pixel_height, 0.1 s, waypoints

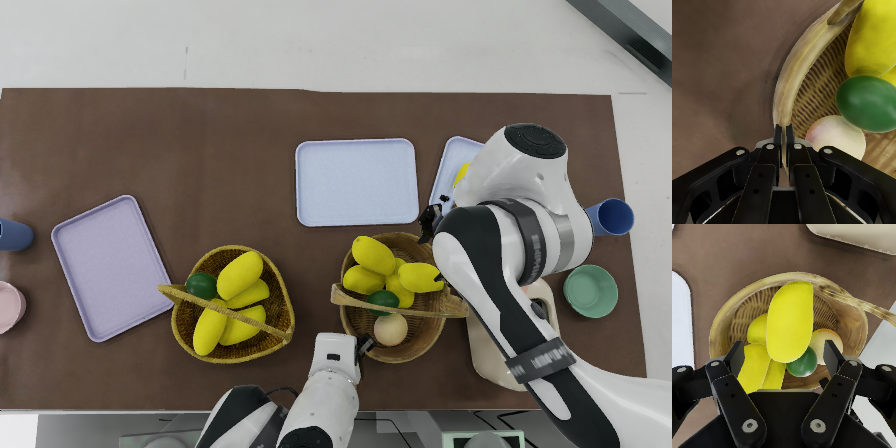R 200 699 39, -9 94 -34, 27 -30 -91, 79. L 55 776 -131, 24 95 22, 70 -33 64, 6. Camera 851, 2 99 16, 100 -2 0

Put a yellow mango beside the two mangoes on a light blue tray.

R427271131501508497501 L355344075500500500494
